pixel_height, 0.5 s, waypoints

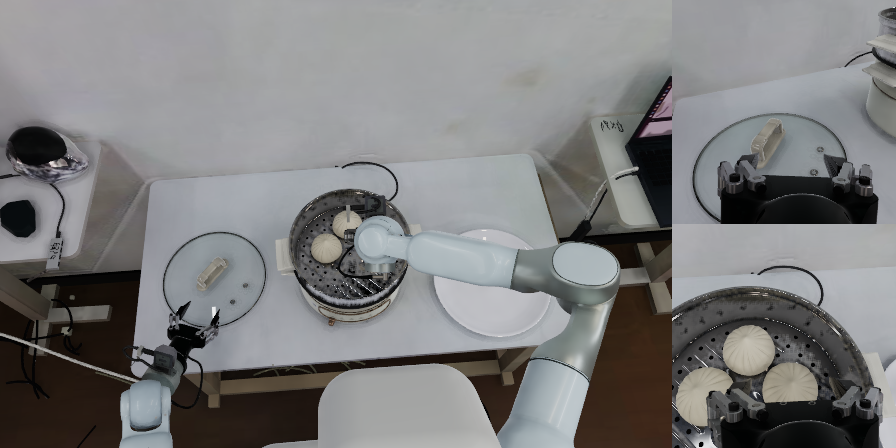R 62 1166 592, 0 87 50, 100 -1 1, 89. L -357 1275 448, 18 48 86, 96 9 -25, 77. Camera 1390, -2 88 47, 100 2 0

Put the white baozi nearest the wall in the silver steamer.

R427232241501492501501 L200272093479542499479
